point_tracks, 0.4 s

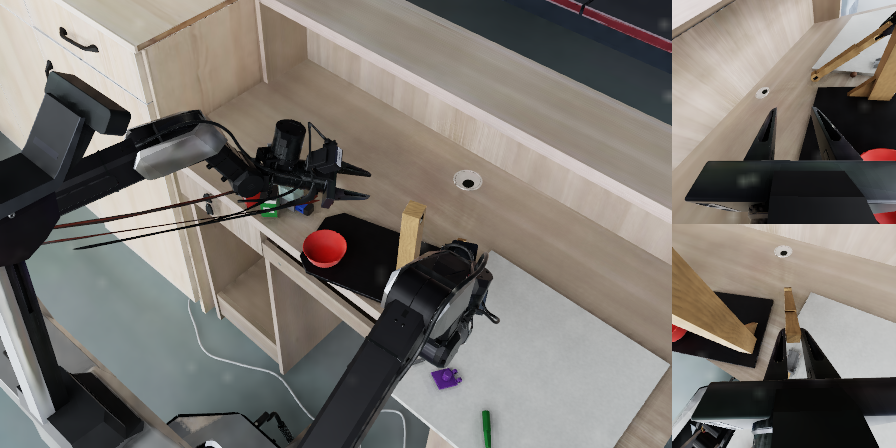R 216 97 1211, 21 -34 92, 97 19 -16, 18. L 56 -76 1323, 97 16 18, -8 93 -37, 42. Camera 1073, 0 -66 -75
0: (452.9, 308.5, 1.101)
1: (446.1, 276.0, 1.214)
2: (467.1, 280.2, 1.208)
10: (304.6, 174.8, 1.301)
11: (363.7, 199.6, 1.312)
12: (365.7, 171.0, 1.335)

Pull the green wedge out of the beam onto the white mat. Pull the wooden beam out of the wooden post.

0: (443.5, 295.8, 1.068)
1: (448.0, 269.6, 1.181)
2: (459.1, 273.0, 1.177)
10: (304.6, 174.7, 1.301)
11: (363.7, 199.5, 1.312)
12: (365.7, 170.9, 1.334)
